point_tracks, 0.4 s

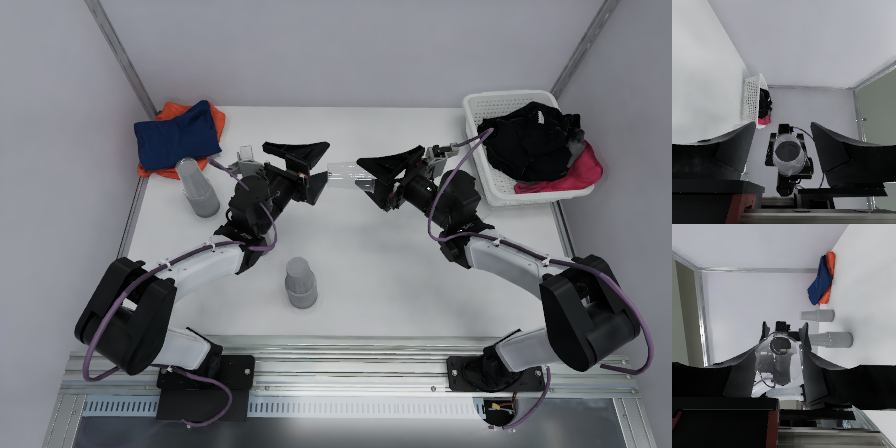R 59 -103 824, -73 -59 34, 0 50 87, 64. L -26 -126 849, 47 -76 45, 2 -50 -86, 85. Camera 951, 0 -48 -88
0: (413.5, 207.3, 0.783)
1: (367.1, 159.0, 0.788)
2: (364.7, 184.5, 0.861)
10: (292.8, 205.7, 0.795)
11: (322.9, 145.4, 0.804)
12: (323.3, 177.9, 0.894)

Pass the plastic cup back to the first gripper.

0: (414.7, 206.8, 0.786)
1: (369.8, 158.0, 0.795)
2: (367.5, 183.3, 0.866)
10: (304.8, 211.2, 0.783)
11: (339.5, 153.3, 0.792)
12: (338.5, 183.2, 0.877)
